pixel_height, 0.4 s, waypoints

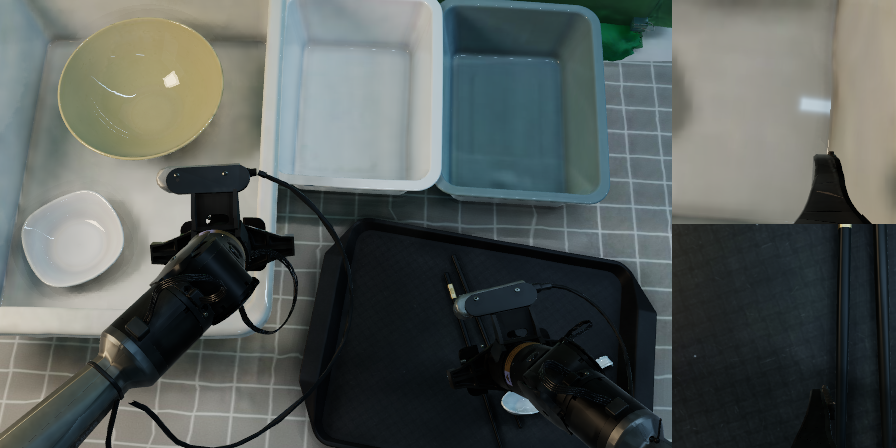R 190 948 214, -9 95 31, 96 0 26, 59. L -118 825 321, -6 85 52, 100 3 7, 33. Camera 1015, 0 93 38, 100 0 0

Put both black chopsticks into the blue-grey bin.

R493356066499499499499 L244227206507501493502
